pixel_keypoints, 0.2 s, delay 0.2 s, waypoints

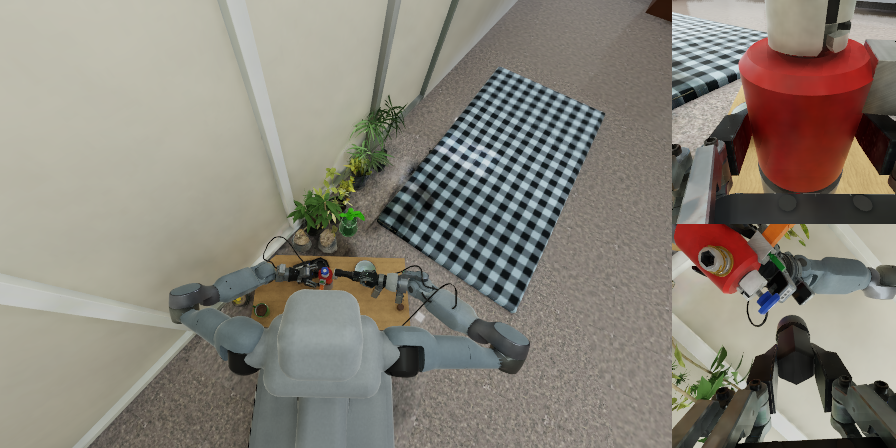R 54 218 1164, -97 -13 19, -23 36 -91, 26. L -39 253 1303, 97 11 23, 1 89 -45, 68. Camera 1557, 2 -42 -91

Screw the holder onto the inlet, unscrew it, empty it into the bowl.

R532581505506572495505576515 L450567452477577455477563441
